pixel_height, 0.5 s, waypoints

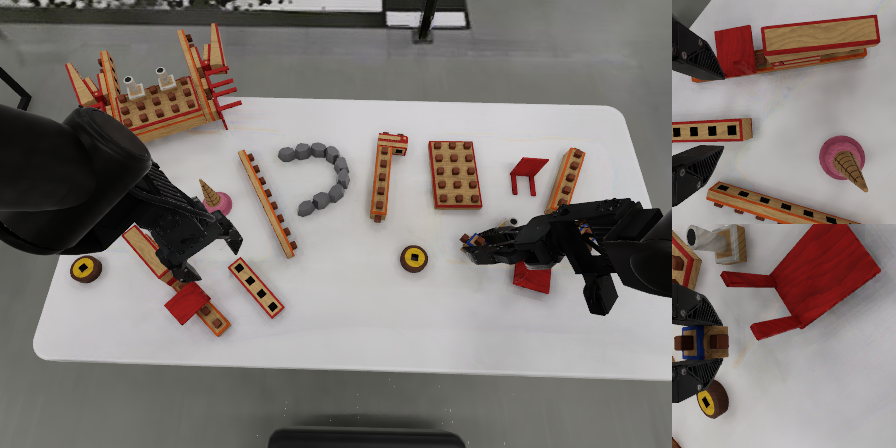R 262 698 248, -49 84 23, -68 -21 -70, 31. L -206 638 201, 1 100 -1, 78 0 63, 66. Camera 740, 0 92 39, 100 0 0

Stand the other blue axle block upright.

R476250045490516508469 L247244082501511500492
